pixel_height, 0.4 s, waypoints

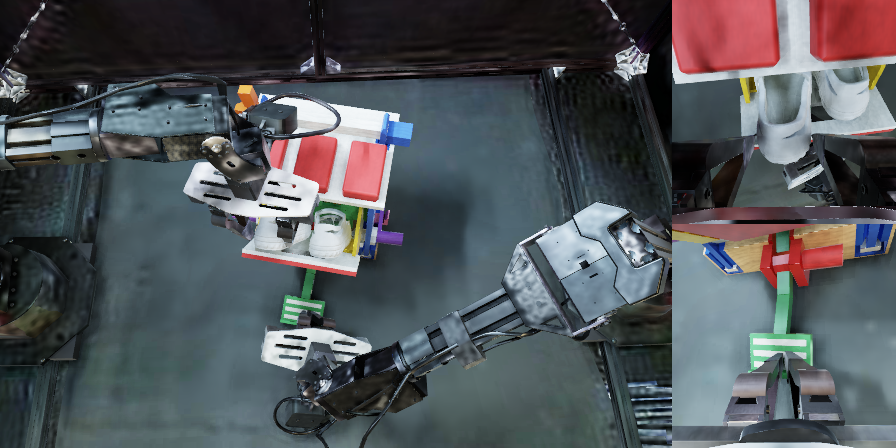R -55 814 184, -24 77 59, 94 34 -7, 0. L -94 633 252, 11 99 -8, 96 -13 -25, 44. Camera 837, -1 92 39, 100 1 0

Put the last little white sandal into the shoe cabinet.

R308320019500500499500 L281233181502492510456
